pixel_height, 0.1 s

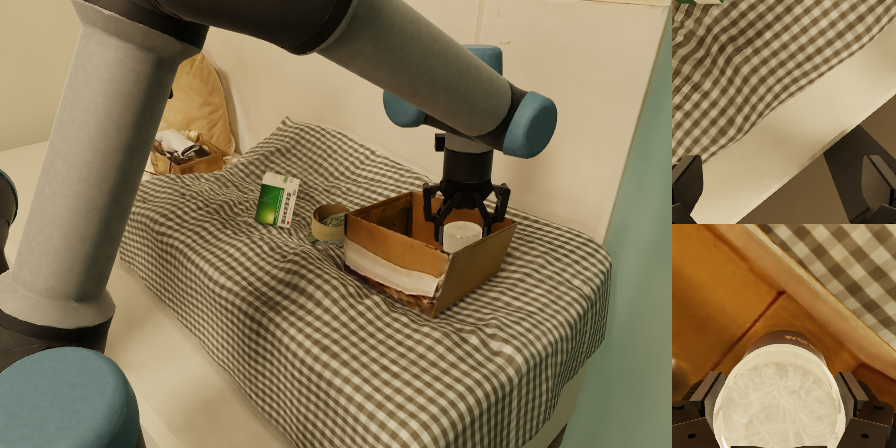R 210 451 773, 2 100 -8, 100 -3 -7, 60. L -283 247 850, 2 100 0, 4 -1 -100, 85. Camera 699, 0 48 88, 100 0 0

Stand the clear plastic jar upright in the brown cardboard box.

R462237248500500500515
